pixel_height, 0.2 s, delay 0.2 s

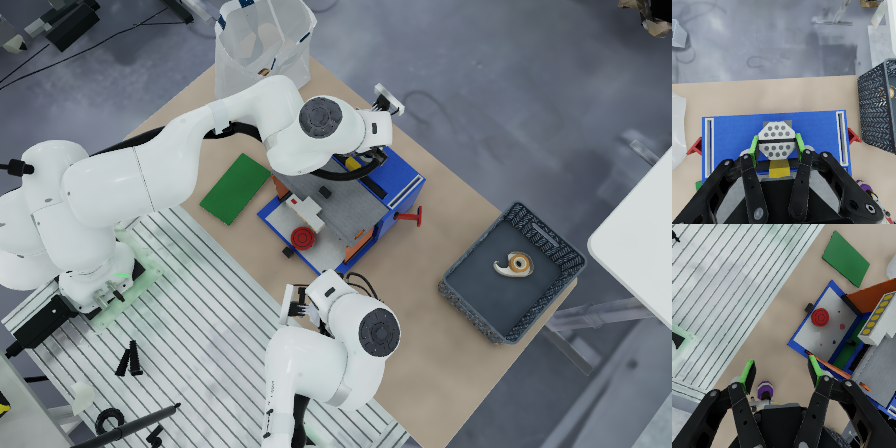R -32 996 122, -32 92 25, 8 -23 97, 76. L 79 956 479, 30 90 30, 71 0 -70, 56. Camera 1183, 0 96 29, 100 0 0

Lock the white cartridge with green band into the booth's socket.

R321301186500500500499 L369149213500499499460
